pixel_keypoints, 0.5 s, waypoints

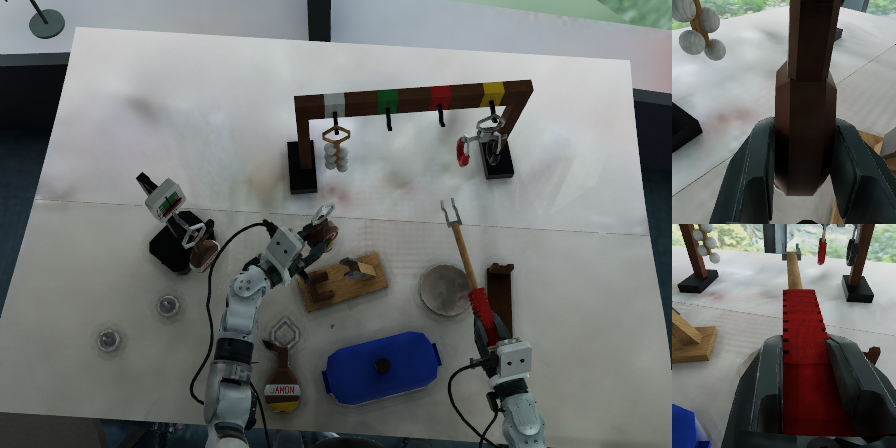R 245 156 1012, -22 -85 48, 98 -20 9, 22. L -27 22 1107, 73 -53 42, 66 69 -28, 26. Camera 1132, 1 -37 -93

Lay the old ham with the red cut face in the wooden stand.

R680741540666637543678638540 L433575500491528502479509498
